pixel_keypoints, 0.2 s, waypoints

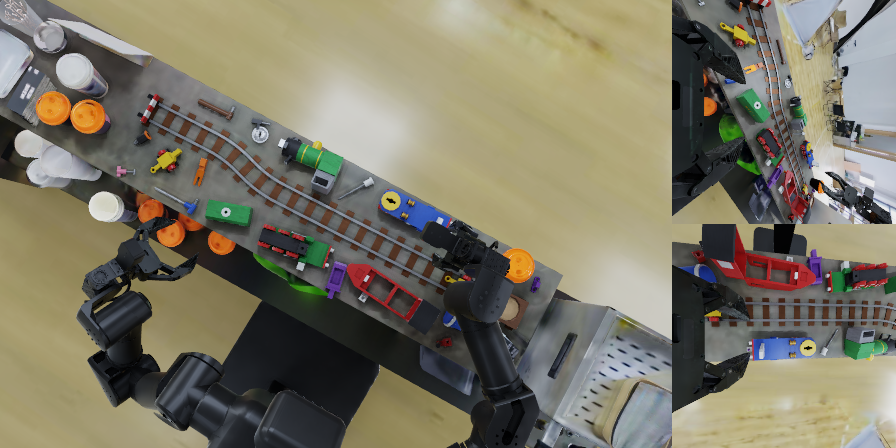R 268 46 1309, -15 -11 98, 47 -88 -3, 64. L -354 26 1292, 65 -42 63, 60 80 -9, 95. Camera 1438, 0 -8 -100

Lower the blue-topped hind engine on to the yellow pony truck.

R604510536574520531593470529
